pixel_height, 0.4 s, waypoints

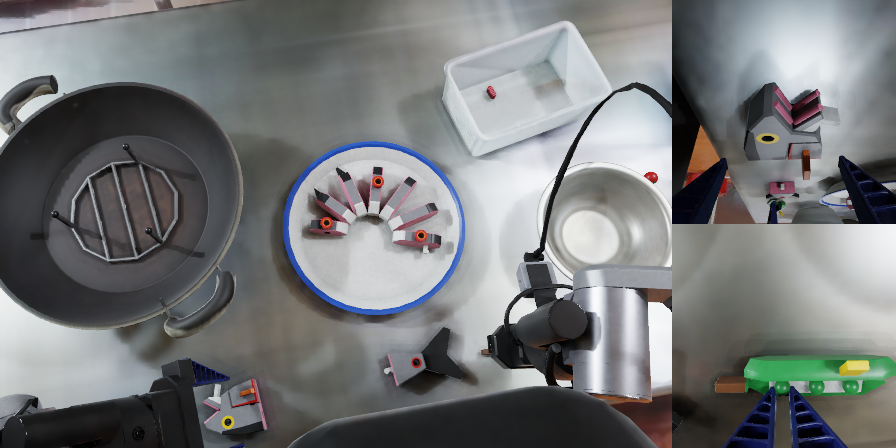R 260 820 72, -1 100 8, 100 1 3, 12. L -142 791 -9, 48 87 14, -27 -1 96, 87. Camera 838, 0 95 31, 100 0 0

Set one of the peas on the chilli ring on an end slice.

R520352019500500499488 L229413048500500500501
